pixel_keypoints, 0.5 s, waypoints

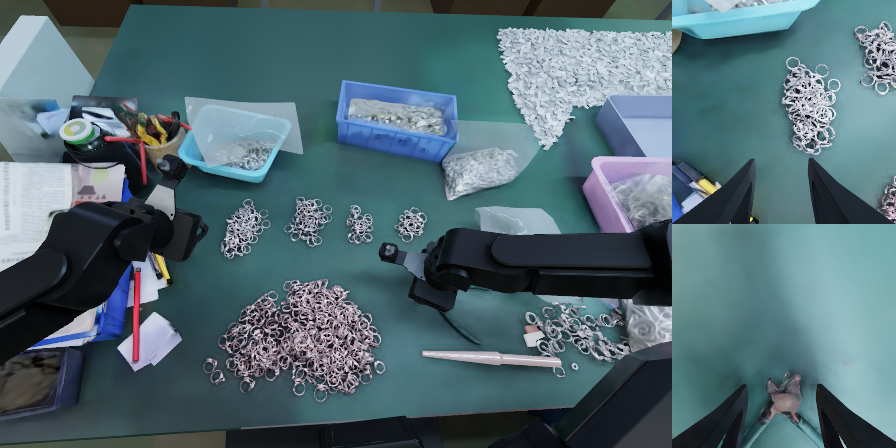R 166 121 588, -6 45 89, 39 -81 44, 49. L -242 5 523, 13 -3 99, 94 32 -11, 37. Base. Camera 583, 6 -47 -88

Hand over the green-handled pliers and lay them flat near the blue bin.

R610567506581624504591570507 L304510501374513500342495501 B500500500
